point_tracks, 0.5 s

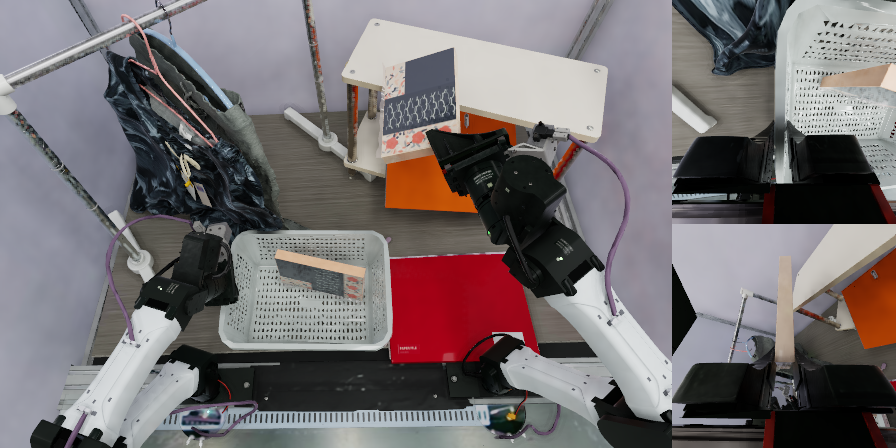R 164 -132 686, -20 -82 53, 46 40 79, 22. L -225 141 932, 11 -6 99, 99 -8 -12, 16. Camera 961, -3 -51 -86
0: (466.7, 200.8, 0.622)
1: (436.0, 132.9, 0.669)
2: (443.1, 147.8, 0.703)
10: (208.9, 302.9, 0.813)
11: (239.4, 289.1, 0.930)
12: (223.4, 290.1, 0.934)

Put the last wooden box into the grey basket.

0: (490.3, 233.0, 0.592)
1: (435.7, 169.7, 0.635)
2: (441.3, 171.7, 0.651)
10: (208.8, 303.0, 0.813)
11: (235.8, 289.4, 0.931)
12: (226.9, 290.0, 0.933)
